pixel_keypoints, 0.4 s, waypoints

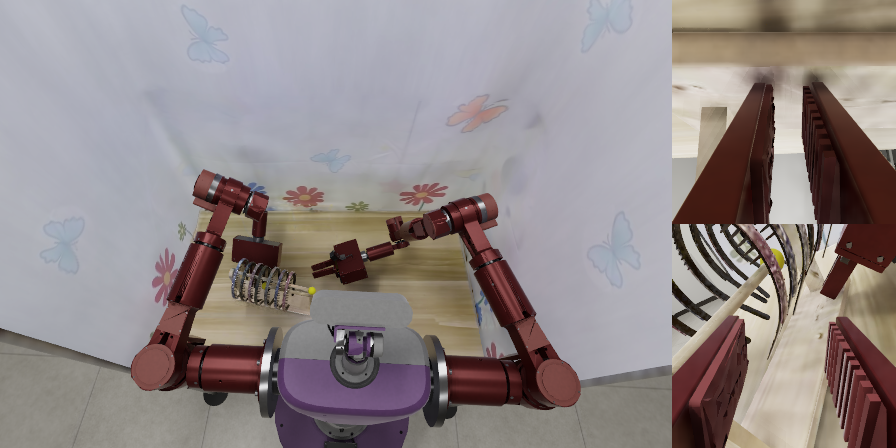R -65 157 1188, -95 30 3, -13 -52 84, 28. L -288 208 1258, -14 96 25, 98 17 -9, 9. Camera 1231, 1 -49 -87

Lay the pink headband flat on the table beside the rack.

R495565498460586502460575495 L422540501422589503417587502
